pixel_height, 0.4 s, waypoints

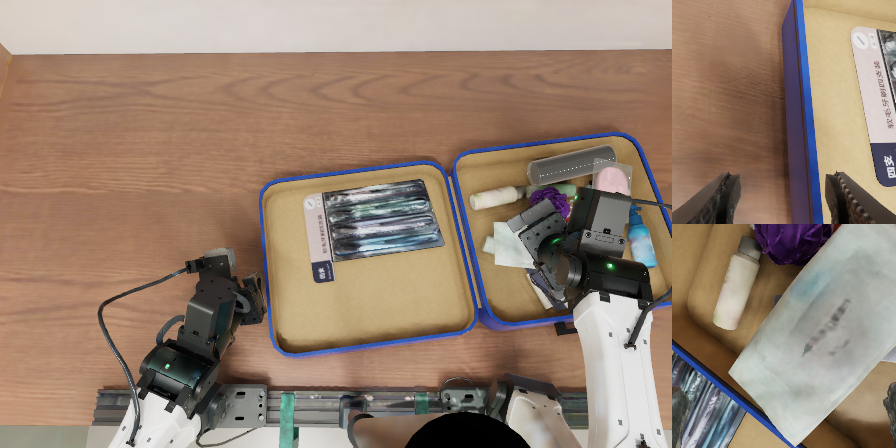R 318 751 239, 7 88 47, 56 36 -75, 94. L -175 821 191, 14 70 70, 96 -27 7, 40. Camera 914, -2 94 34, 100 2 0

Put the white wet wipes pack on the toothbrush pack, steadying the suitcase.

R551230169479534510500 L249277102495497496499
